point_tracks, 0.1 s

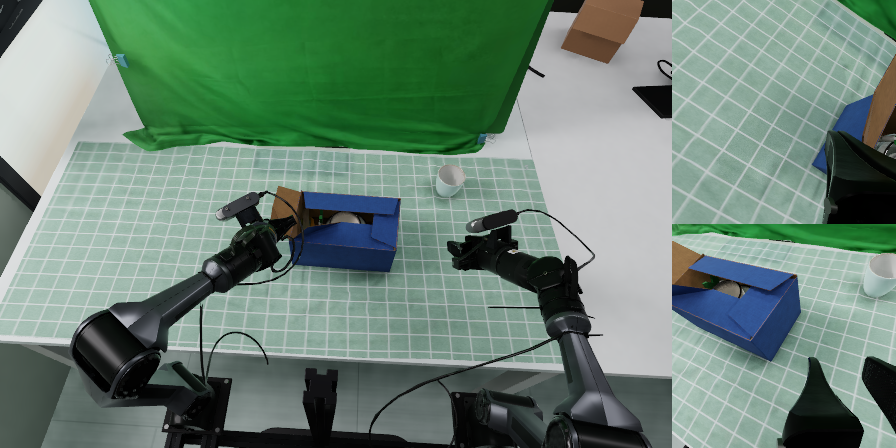R 261 42 858, -39 -21 90, 91 -24 34, 39. L -157 15 908, -12 -10 99, 88 -47 5, 0. Camera 938, 3 -52 -85
0: (505.3, 260.8, 0.750)
1: (450.2, 247.8, 0.848)
2: (473.1, 240.6, 0.868)
10: (261.2, 238.6, 0.789)
11: (268.7, 228.8, 0.909)
12: (260.6, 233.1, 0.907)

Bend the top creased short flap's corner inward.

0: (505.4, 260.7, 0.750)
1: (450.1, 247.8, 0.848)
2: (473.3, 240.4, 0.868)
10: (263.5, 235.3, 0.800)
11: (268.8, 225.7, 0.918)
12: (260.8, 230.0, 0.917)
